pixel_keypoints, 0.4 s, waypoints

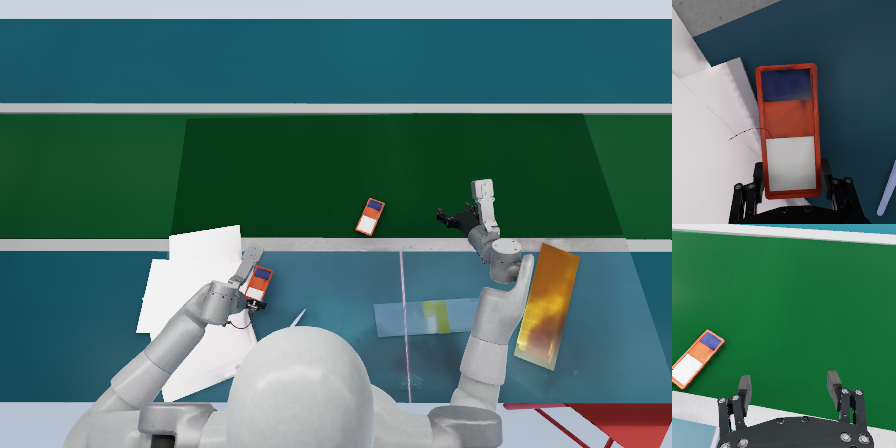R 318 -37 1158, -19 -47 86, 97 -19 11, 71. L -234 210 1192, 8 15 99, 95 29 -12, 52. Camera 1227, 0 -42 -91

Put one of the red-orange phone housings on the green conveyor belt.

L433610503447610506436608501
